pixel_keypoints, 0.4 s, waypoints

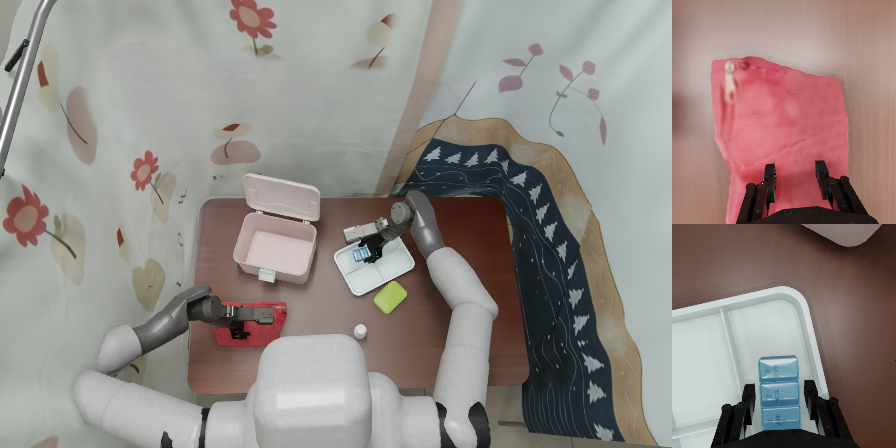R 89 88 1404, -41 46 78, -29 -88 37, 46. L -257 293 1300, 25 37 90, 3 92 -39, 39. Camera 1355, 1 -38 -92

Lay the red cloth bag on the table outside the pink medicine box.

R557502465540541469534517467 L395633462416663464416626467
